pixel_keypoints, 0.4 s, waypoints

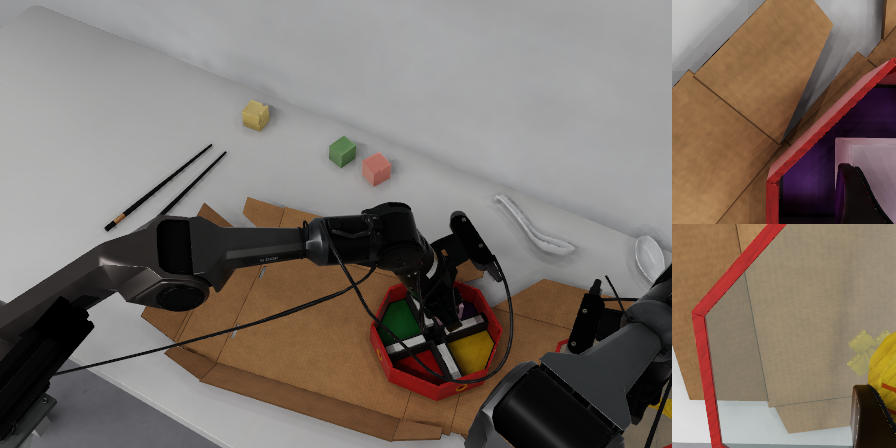R 349 198 939, 3 58 81, 42 -74 52, 24. L 154 108 1097, 39 43 81, 36 74 -57, 27. Camera 984, 0 -61 -79

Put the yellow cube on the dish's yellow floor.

R817676501785761504790729497 L583565498619641494599587503
